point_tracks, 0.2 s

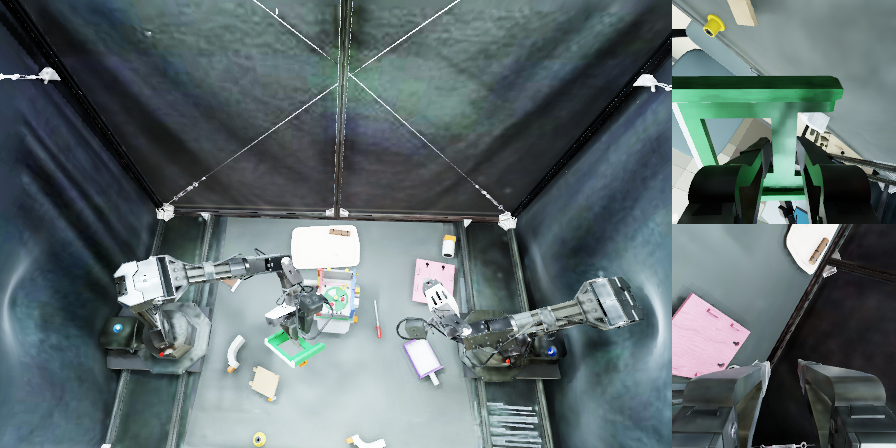R 253 164 1094, -21 -40 89, -46 -76 -45, 23. L -92 306 1047, 22 96 15, 72 -26 64, 17. Camera 1254, 2 -44 -90
0: (448.7, 310.2, 0.987)
1: (431.2, 289.6, 1.104)
2: (425.6, 278.7, 1.084)
10: (290.2, 298.1, 1.029)
11: (306.5, 337.9, 1.059)
12: (295.4, 344.3, 1.035)

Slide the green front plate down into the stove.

0: (450.3, 314.6, 0.998)
1: (427.7, 286.8, 1.101)
2: (424.3, 283.0, 1.089)
10: (301.8, 282.8, 1.027)
11: (320.5, 323.4, 1.046)
12: (315.7, 327.2, 1.031)
